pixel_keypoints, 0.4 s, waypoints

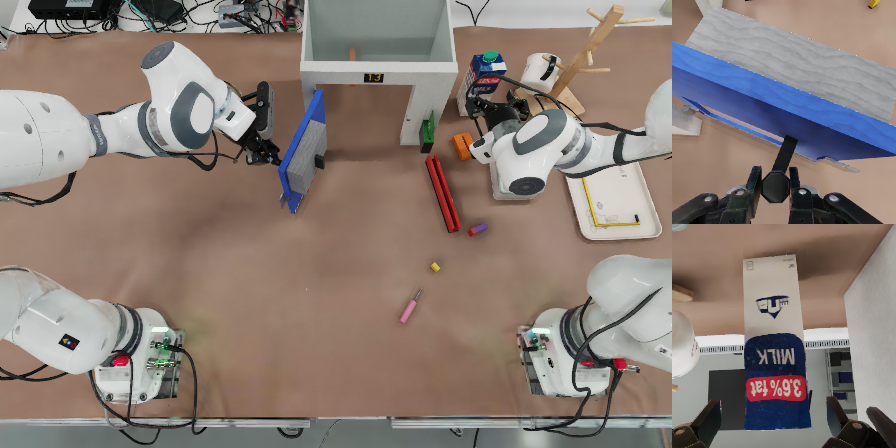R 411 -350 1054, 4 -78 63, -100 -3 2, 85. L -152 -165 954, 42 33 84, 4 92 -38, 23. Camera 1043, -1 -35 -94

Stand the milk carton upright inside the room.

R663339500674298499631297500 L401354502433399508432389498
